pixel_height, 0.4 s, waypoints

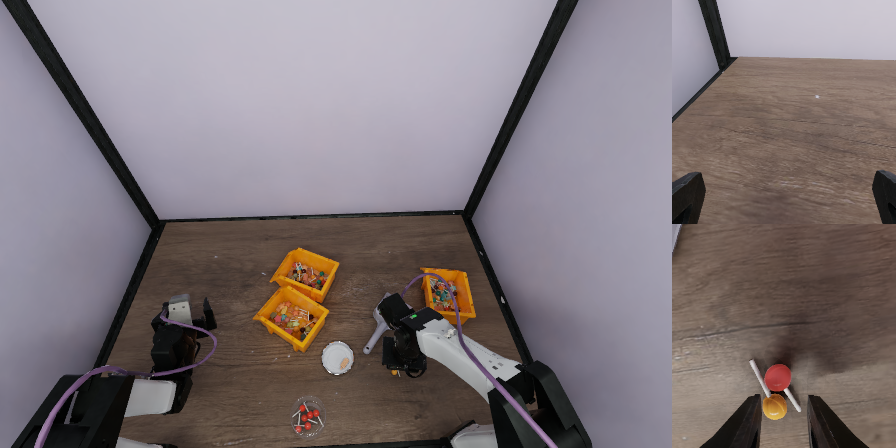R 170 842 270, -1 100 3, 99 2 -13, 24. L -383 775 395, -26 23 94, 97 5 25, 87. Camera 873, 1 75 66, 100 -1 0

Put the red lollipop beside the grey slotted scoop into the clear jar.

R414365147548472505501 L188306097500500500501
